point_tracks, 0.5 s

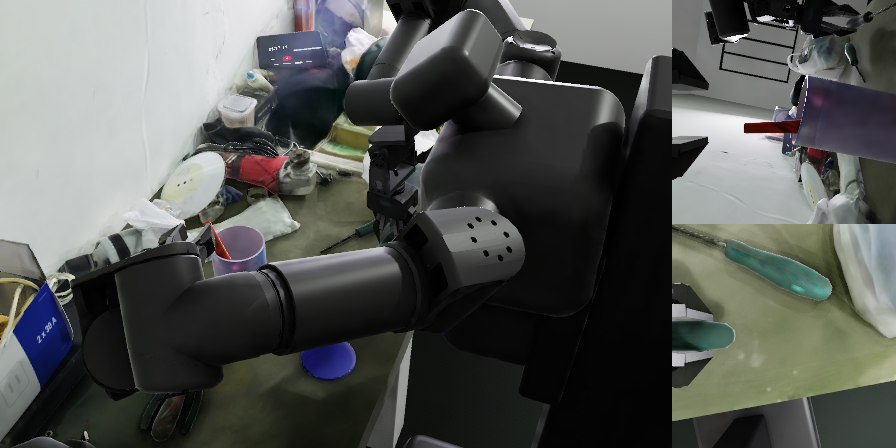R 108 28 1418, 3 77 63, 83 33 -45, 25. L -217 16 1123, 26 -54 80, -95 -1 31, 39. Camera 996, 0 -76 -65
0: (392.5, 188.5, 1.342)
1: (381.6, 234.5, 1.428)
2: (401.8, 242.4, 1.408)
10: (158.5, 281.9, 1.028)
11: (177.1, 234.4, 1.133)
12: (211.7, 235.0, 1.114)

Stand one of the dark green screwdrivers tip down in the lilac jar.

0: (373.5, 156.3, 1.303)
1: (377.2, 213.9, 1.367)
2: (384.8, 216.8, 1.353)
10: (158.4, 281.9, 1.028)
11: (177.0, 234.4, 1.133)
12: (211.9, 235.0, 1.114)
